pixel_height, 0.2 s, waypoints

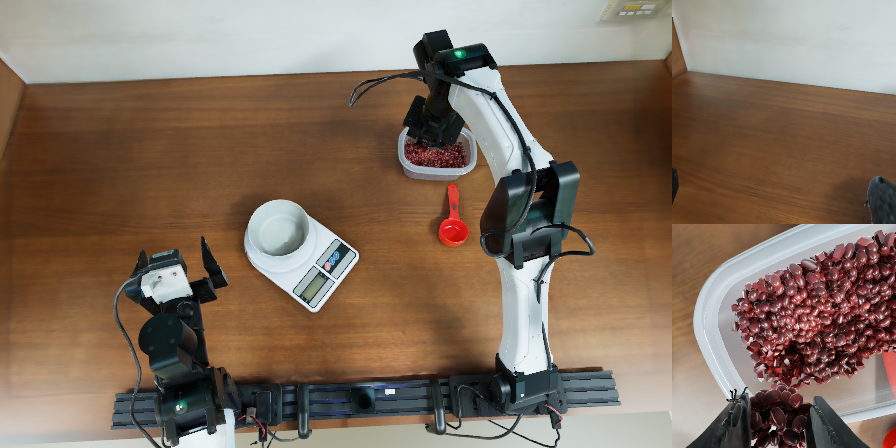R 174 749 500, -3 99 13, 90 9 -43, 22. L -267 679 240, -29 11 95, 96 0 29, 95. Camera 864, 0 92 39, 100 0 0

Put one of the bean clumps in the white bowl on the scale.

R426134136505499501498 L174251185500500500500
